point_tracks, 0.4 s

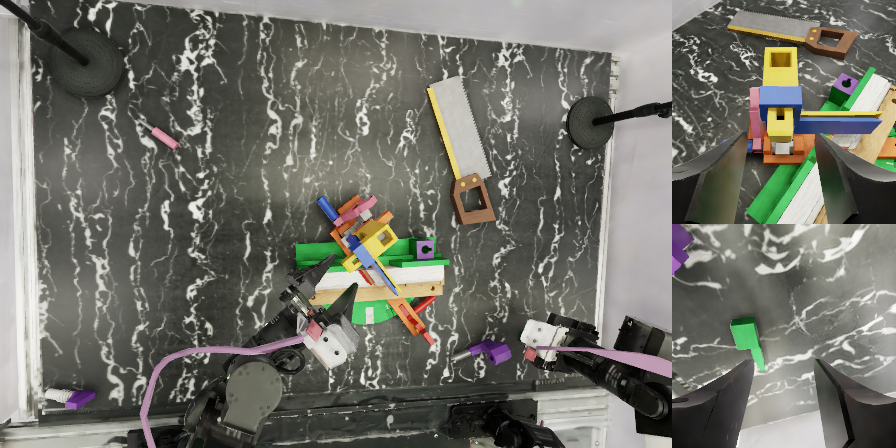R 416 213 753, -33 -20 92, 34 -94 -9, 47. L 8 75 555, 74 -62 26, 59 78 18, 50. Camera 723, 18 6 -98
0: (607.3, 365.4, 0.642)
1: (540.8, 347.5, 0.756)
2: (553.9, 316.6, 0.750)
10: (277.0, 332.8, 0.524)
11: (355.6, 293.7, 0.562)
12: (327.0, 256.8, 0.549)

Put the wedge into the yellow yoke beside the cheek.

0: (602.2, 373.5, 0.651)
1: (538.1, 361.0, 0.763)
2: (547.0, 328.8, 0.762)
10: (276.9, 332.8, 0.524)
11: (355.8, 294.0, 0.562)
12: (326.7, 256.5, 0.549)
